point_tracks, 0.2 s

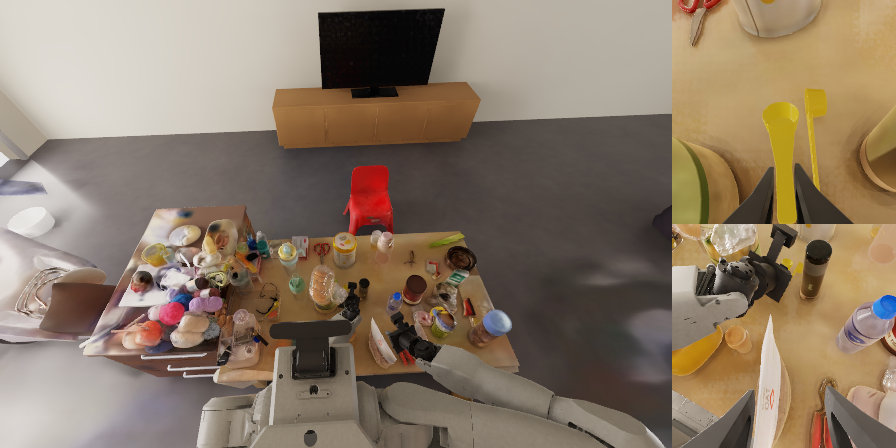R 223 419 1064, -33 -2 94, 87 -39 30, 45. L 59 373 1423, -7 -19 98, 99 13 10, 14. Camera 1395, -2 -64 -77
0: (410.5, 343.2, 0.951)
1: (385.7, 334.1, 1.055)
2: (399.1, 325.8, 1.074)
10: (350.0, 305.5, 1.306)
11: (350.3, 294.9, 1.425)
12: (344.1, 294.2, 1.422)

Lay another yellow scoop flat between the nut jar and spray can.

0: (410.0, 343.6, 0.951)
1: (385.2, 334.6, 1.054)
2: (398.7, 326.2, 1.074)
10: (350.5, 305.4, 1.314)
11: (350.3, 295.3, 1.433)
12: (345.2, 294.7, 1.431)
